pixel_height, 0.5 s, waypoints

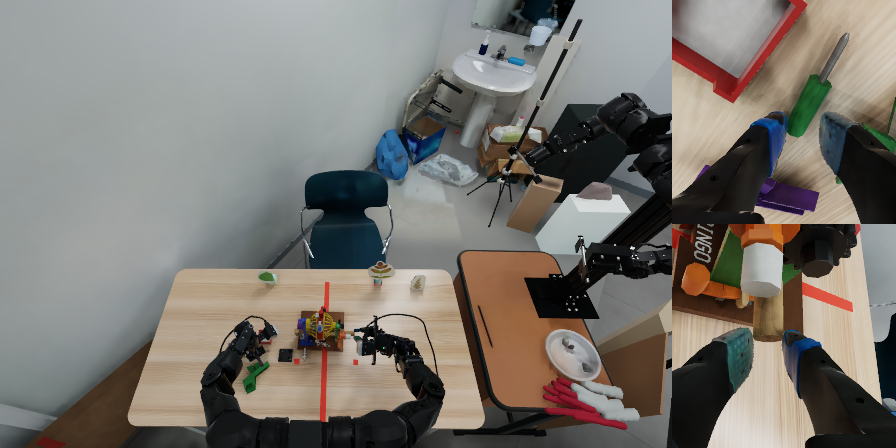R 62 1171 426, -75 49 44, 3 -64 77, 15. L -305 1258 386, -1 100 -1, 57 0 -82, 20. Camera 1273, -1 78 62, 100 1 0

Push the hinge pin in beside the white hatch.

R355334102500500500485 L257353015500500500480
